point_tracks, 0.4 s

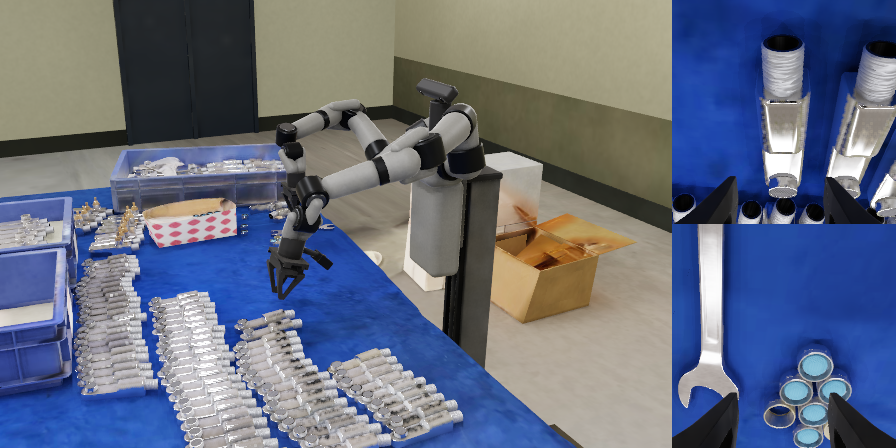R -121 -34 2128, -1 94 34, 44 31 -84, 39. L -132 157 1605, -27 94 20, 44 31 -84, 37. Camera 780, 0 -94 -34
0: (296.2, 175.7, 2.087)
1: (292.9, 210.3, 2.153)
2: (300.5, 216.0, 2.103)
10: (292.6, 243.2, 1.581)
11: (283.8, 296.3, 1.581)
12: (274.6, 286.6, 1.629)

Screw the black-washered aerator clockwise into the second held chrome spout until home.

done
